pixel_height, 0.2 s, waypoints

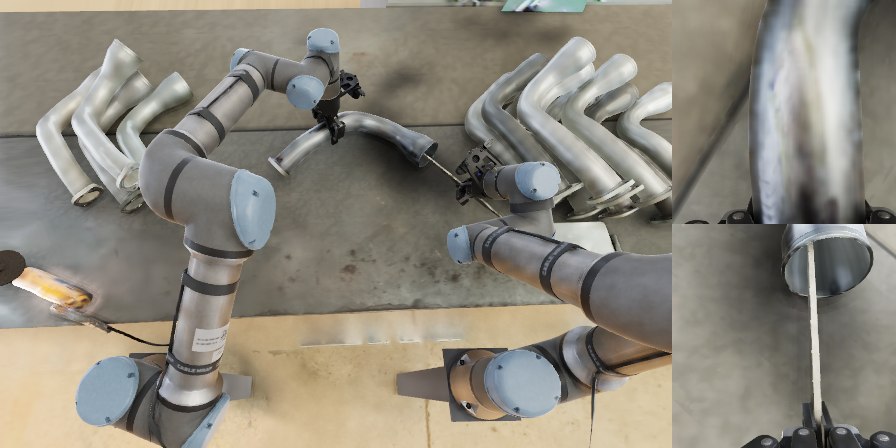R 363 885 510, -15 88 46, 70 -24 68, 6. L -8 914 699, 4 99 -11, 58 -11 -80, 58. Camera 970, 1 91 40, 100 -2 0

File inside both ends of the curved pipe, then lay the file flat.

R461181107500500500494 L329136056499501500459
